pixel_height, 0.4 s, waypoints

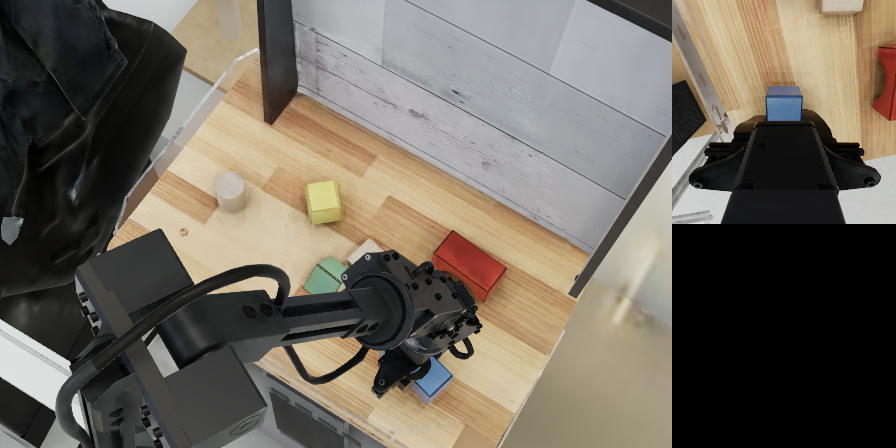R 69 817 223, 0 100 0, 73 0 68, 28. Camera 855, 0 92 40, 100 0 0

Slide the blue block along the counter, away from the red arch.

R418366028499500501489
